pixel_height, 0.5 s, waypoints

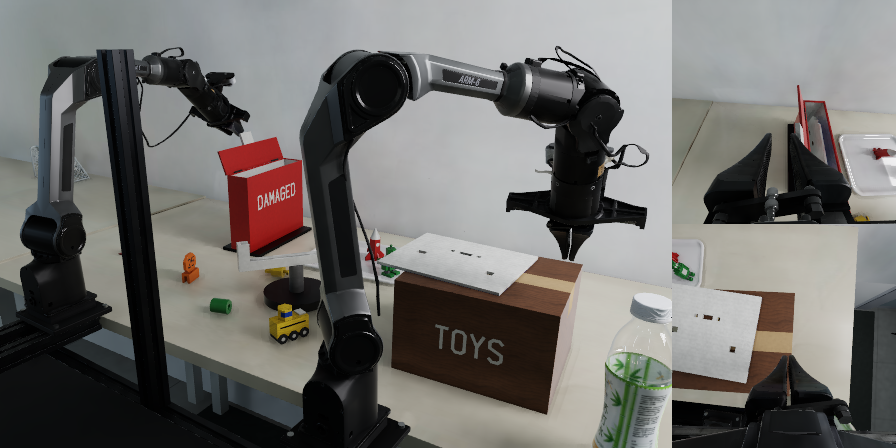R 318 273 723, 19 91 37, 89 0 -45, 4. L -249 217 1395, 36 65 67, 88 1 -48, 26. Camera 491, 0 31 95, 100 0 0

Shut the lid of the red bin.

R570249218500500500499 L253135266497502500500
